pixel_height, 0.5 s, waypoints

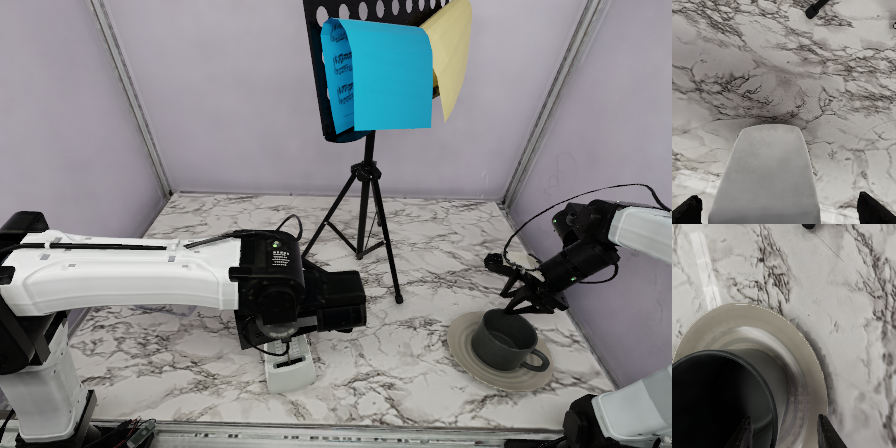R 356 522 397, -48 87 7, 25 6 97, 40. L -78 466 321, -11 83 55, 96 -5 27, 93. Camera 633, 1 64 77, 100 -2 0

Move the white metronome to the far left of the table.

R484281154542482510501 L282320149499500509501
